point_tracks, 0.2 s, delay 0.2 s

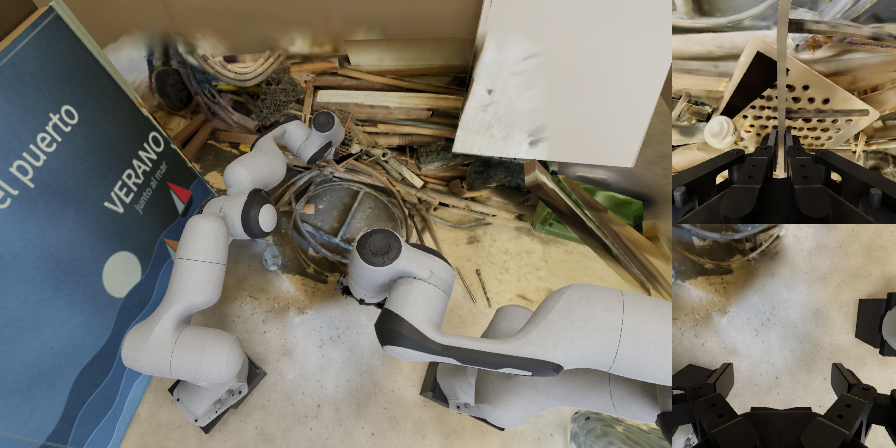R 68 186 848, 0 46 89, 92 35 -19, 85. L 9 -322 1404, 14 -4 99, -94 -33 12, 6. Camera 1306, 1 -48 -88
0: (368.7, 286.9, 0.741)
1: (344.4, 293.6, 0.857)
2: (385.5, 310.9, 0.838)
10: (333.8, 136.0, 1.286)
11: (335.3, 141.4, 1.406)
12: (341.4, 143.3, 1.403)

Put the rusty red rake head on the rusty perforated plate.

10: (334.4, 137.3, 1.295)
11: (336.5, 142.6, 1.415)
12: (341.3, 144.2, 1.413)
